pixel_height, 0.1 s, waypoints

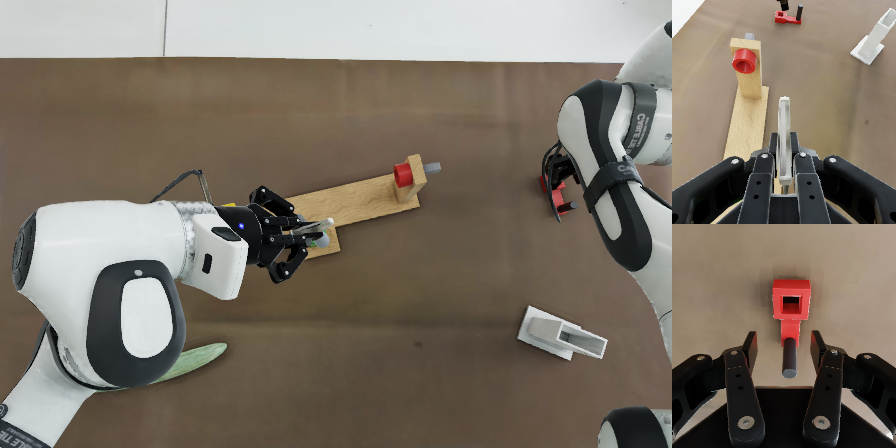R 455 811 201, 3 95 -30, 98 3 22, 50. L -29 619 77, 69 71 14, 29 -9 -95, 14. Camera 877, 1 99 14, 100 -1 0

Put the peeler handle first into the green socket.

R568175067500501498501 L311224221507507510486
